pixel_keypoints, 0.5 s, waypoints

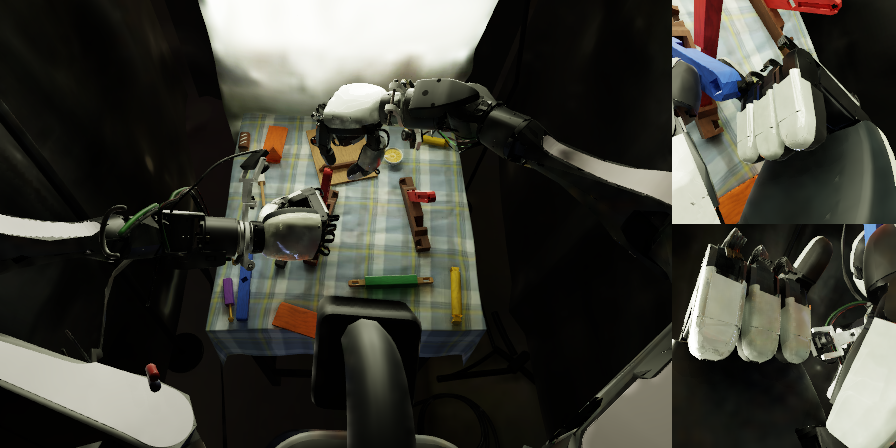R 9 -99 739, -48 82 31, 80 56 -23, 26, tips 45 98 67, 46 46 73, 24 75 6, 38 73 -9, 50 73 -26. L -57 -34 757, 10 -8 99, 97 23 -8, 12, tips 39 -91 69, 39 -51 72, 23 -73 11, 38 -73 -4, 48 -73 -18. Camera 755, 1 -50 -86

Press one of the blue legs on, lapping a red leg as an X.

R536307495490390502515413503t500499500i500501500 L455481513475479511464475510t500500500i500500500
